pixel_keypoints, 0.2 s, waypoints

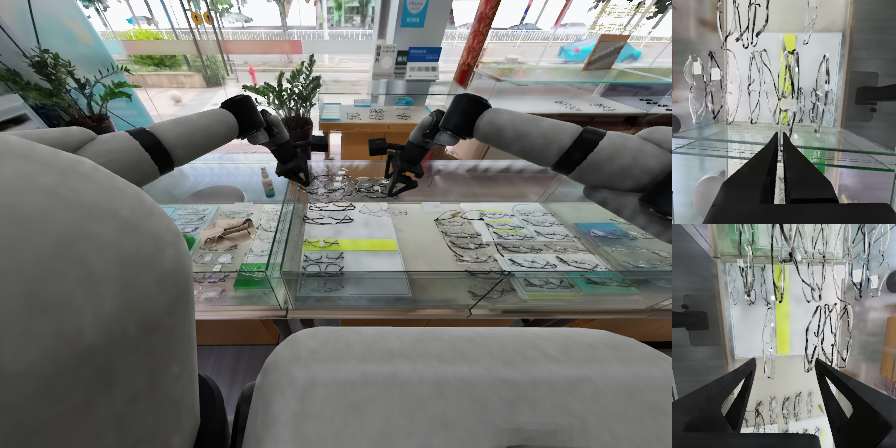R 150 -110 592, -34 58 74, 3 -78 62, 73. L -85 -118 602, 39 58 72, 5 77 -64, 5. Base. Camera 439, 0 -70 -71

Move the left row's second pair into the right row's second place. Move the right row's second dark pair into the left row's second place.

R587387499563461489558422508 L454383496477439501477433492 B500500498
